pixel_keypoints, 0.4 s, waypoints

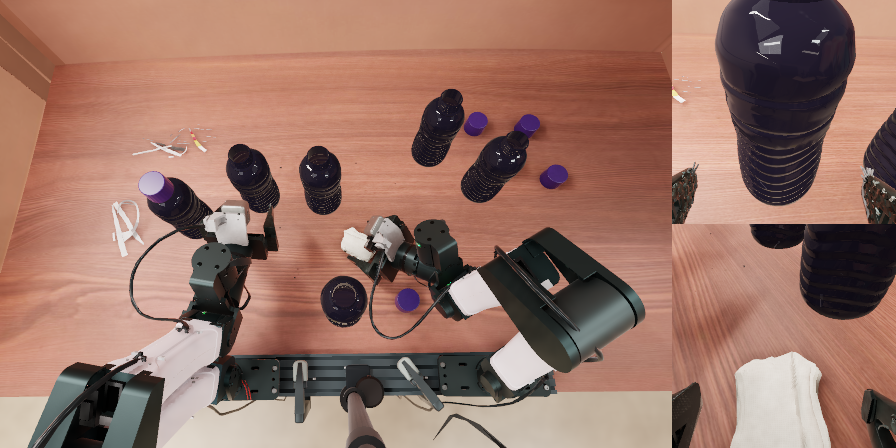R 57 37 774, -75 -27 60, 50 -83 26, 86. L -173 -25 724, 8 -80 60, 100 6 -5, 91. Camera 787, -2 -31 -95

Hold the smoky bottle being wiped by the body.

R571556528513557529532503524 L402546538444473535387468534
